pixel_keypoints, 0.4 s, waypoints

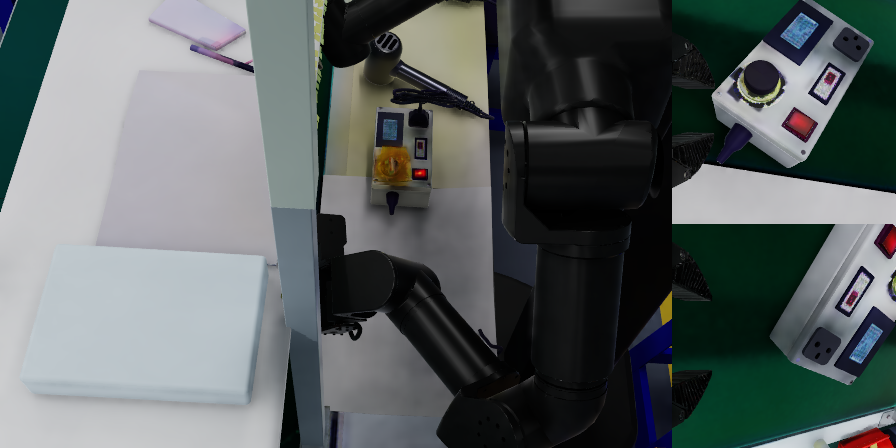R -169 -80 1553, -40 82 40, -91 -30 -29, 58. L -77 152 1384, -37 23 90, 93 7 37, 37. Camera 1347, 0 -52 -85

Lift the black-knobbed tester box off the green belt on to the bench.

R423368493421460494384446493 L471627497461644496430643497
